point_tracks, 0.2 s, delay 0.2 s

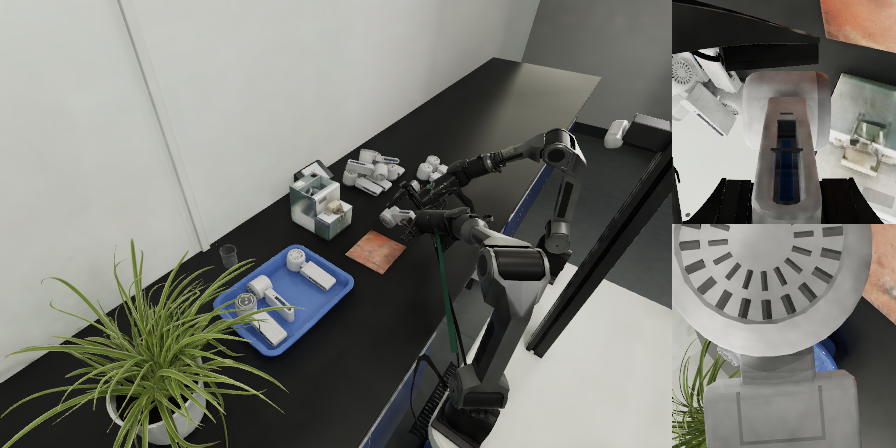R 192 -17 1113, -79 60 12, 60 75 26, 83. L 211 -16 1062, -33 -6 94, -73 65 -21, 20. Camera 842, 0 -77 -64
0: (433.3, 194.0, 1.098)
1: (390.4, 205.2, 1.099)
2: (409.7, 231.1, 1.126)
10: (434.4, 220.7, 0.949)
11: (405.1, 223.0, 1.058)
12: (414.8, 213.8, 1.066)

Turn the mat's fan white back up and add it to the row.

0: (432.7, 192.2, 1.104)
1: (393.8, 208.4, 1.110)
2: (405.6, 224.4, 1.127)
10: (434.3, 220.7, 0.949)
11: (407.4, 220.8, 1.060)
12: (412.2, 216.2, 1.064)
